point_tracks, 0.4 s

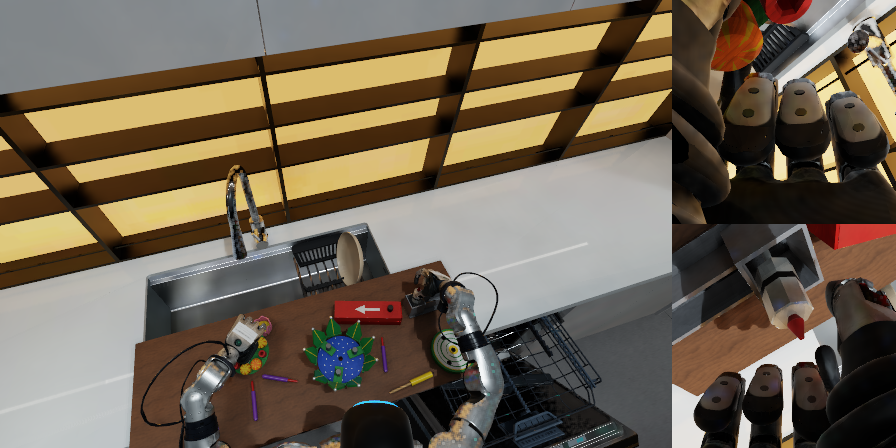R 237 188 1008, -58 54 61, -8 71 -70, 37, tips 11 -82 146, 9 -130 144, 12 -90 92, 28 -90 92, 44 -95 87. L -216 289 903, -14 32 94, 54 -76 35, 26, tips -7 94 135, -9 132 134, 0 97 84, 14 99 85, 28 102 82. Camera 1038, -1 -63 -78
0: (450.7, 270.1, 0.936)
1: (417.4, 281.2, 1.028)
2: (419.1, 297.7, 0.988)
3: (0.011, -0.082, 0.146)
4: (0.009, -0.130, 0.144)
5: (0.012, -0.090, 0.092)
6: (0.028, -0.090, 0.092)
7: (0.044, -0.095, 0.087)
10: (248.2, 334.7, 0.790)
11: (258.1, 328.2, 0.911)
12: (247.0, 343.7, 0.895)
13: (-0.007, 0.094, 0.135)
14: (-0.009, 0.132, 0.134)
15: (0.000, 0.097, 0.084)
16: (0.014, 0.099, 0.085)
17: (0.028, 0.102, 0.082)

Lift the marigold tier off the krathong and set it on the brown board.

0: (450.8, 270.0, 0.936)
1: (417.4, 280.6, 1.030)
2: (419.2, 298.1, 0.987)
10: (236.7, 339.7, 0.824)
11: (242.4, 339.9, 0.937)
12: (234.9, 351.0, 0.922)
13: (-0.007, 0.093, 0.135)
14: (-0.009, 0.132, 0.135)
